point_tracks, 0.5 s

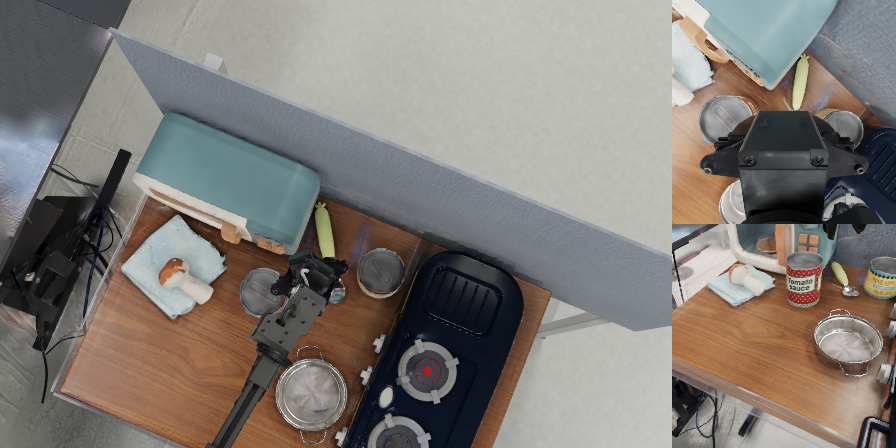R -34 64 1318, -2 -14 99, 95 -32 -3, 39. Camera 1444, 0 -16 -99
0: (309.3, 291.8, 1.199)
1: (288.6, 279.8, 1.319)
2: (331.4, 265.3, 1.317)

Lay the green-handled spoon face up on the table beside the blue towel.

0: (329.0, 279.4, 1.250)
1: (307.9, 267.6, 1.370)
2: (348.0, 253.1, 1.367)
